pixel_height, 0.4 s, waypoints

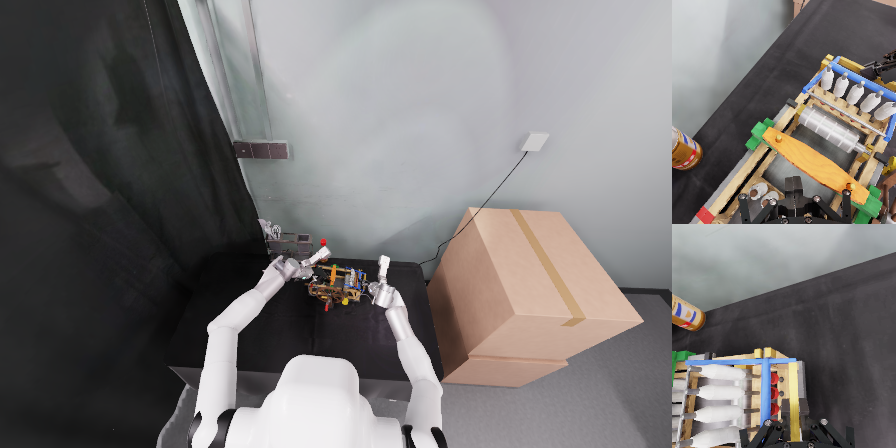R 169 1112 672, -18 73 66, 93 35 -13, 8. L -15 1097 699, 63 69 36, 50 0 -87, 0. Camera 1213, 2 73 69, 100 -3 0

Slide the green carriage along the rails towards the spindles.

R365282100500500500492 L331275117499500500500
